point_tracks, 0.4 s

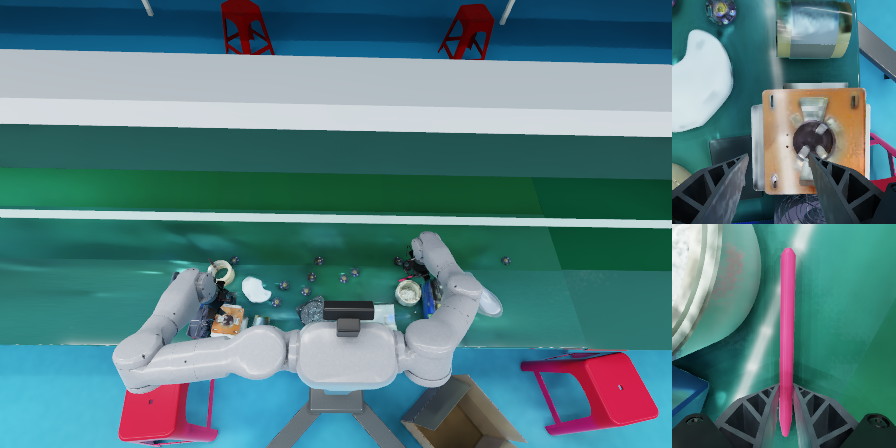R 355 222 1507, 2 56 83, -36 -77 53, 7. L -425 317 1295, 12 49 86, -11 87 -48, 42. Camera 1436, 2 -48 -88
0: (420.9, 261.4, 1.407)
1: (417.3, 276.6, 1.499)
2: (414.4, 271.5, 1.514)
10: (211.0, 297.4, 1.192)
11: (222.6, 315.0, 1.281)
12: (226.9, 299.0, 1.310)

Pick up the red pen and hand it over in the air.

0: (421.6, 260.4, 1.397)
1: (417.5, 275.2, 1.491)
2: (415.3, 271.4, 1.502)
10: (211.0, 297.4, 1.192)
11: (222.5, 315.1, 1.281)
12: (226.9, 299.0, 1.310)
